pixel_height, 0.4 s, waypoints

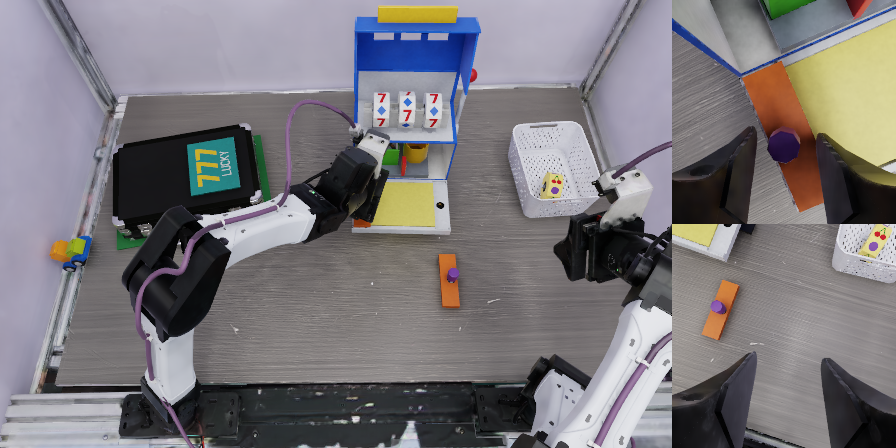R 345 721 369, -23 57 79, 96 0 28, 47. L 27 867 553, 31 63 71, 91 2 -42, 45. Camera 970, -2 87 49, 100 2 0

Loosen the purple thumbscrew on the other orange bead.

R575243249500500500499 L364201108502578496501
